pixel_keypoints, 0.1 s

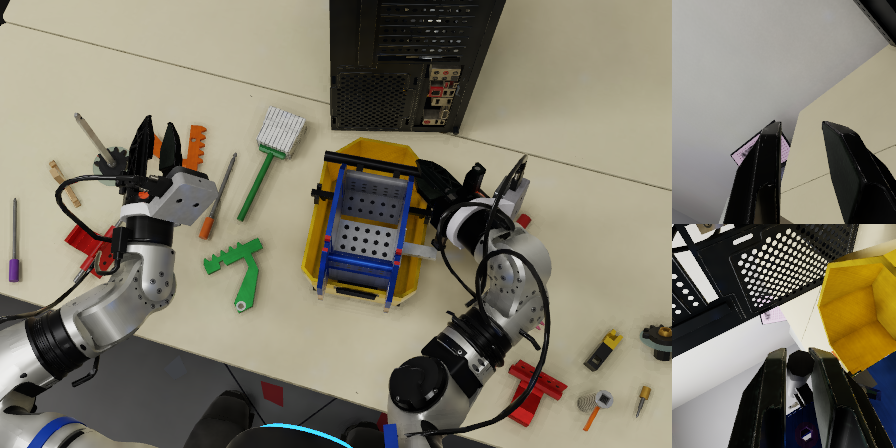R 102 -62 842, -50 -63 60, -10 73 67, 13. L -193 -103 775, 3 -97 24, 67 19 71, 24. Camera 942, 0 -32 -95

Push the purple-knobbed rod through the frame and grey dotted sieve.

R647517500586412505582432495 L315519500339366498309351502
